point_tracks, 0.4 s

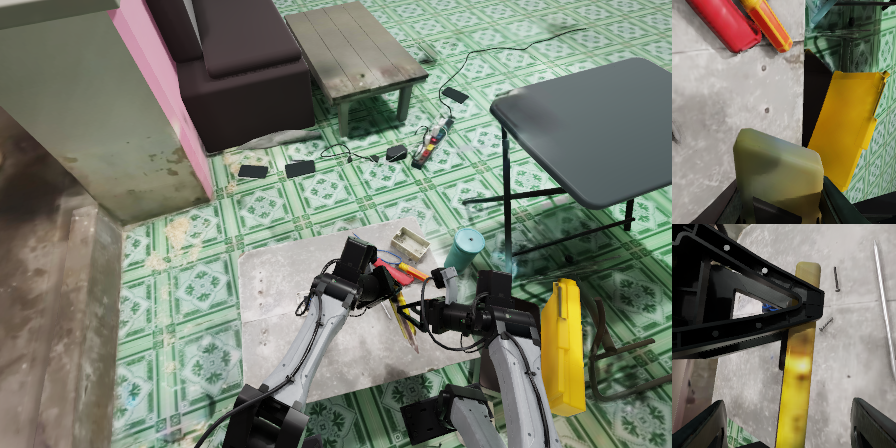R 168 193 725, -77 0 64, 63 11 77, 61. L 133 158 765, 69 19 70, 68 -52 -52, 35. Camera 893, 0 -50 -86
0: (463.9, 318.5, 0.648)
1: (401.4, 310.5, 0.694)
2: (417.5, 307.1, 0.756)
10: (359.8, 287.1, 0.681)
11: (400.5, 284.9, 0.750)
12: (382.9, 294.4, 0.779)

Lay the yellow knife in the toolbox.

0: (450.6, 320.0, 0.659)
1: (390.9, 311.7, 0.713)
2: (409.3, 312.0, 0.770)
10: (359.7, 287.1, 0.681)
11: (394.6, 288.0, 0.760)
12: (388.2, 291.4, 0.770)
